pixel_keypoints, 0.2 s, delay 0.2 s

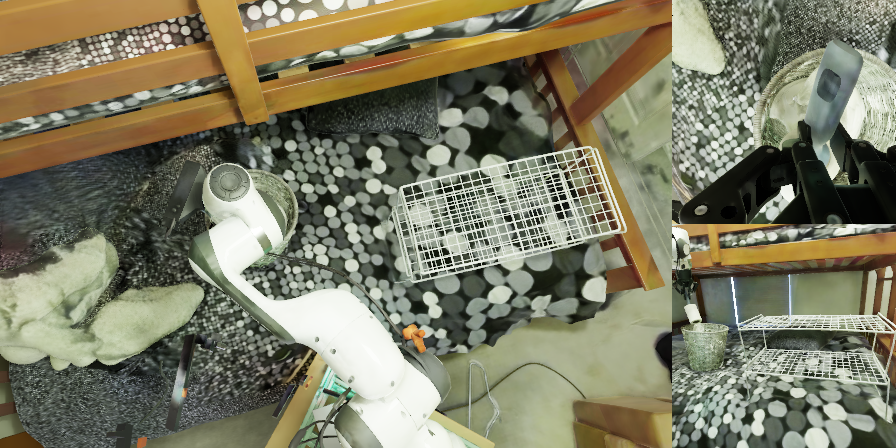R -280 -23 1070, -29 14 95, 29 -93 23, 22. Camera 1506, 0 -25 -97

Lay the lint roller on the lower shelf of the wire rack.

R425546453439559465441546459
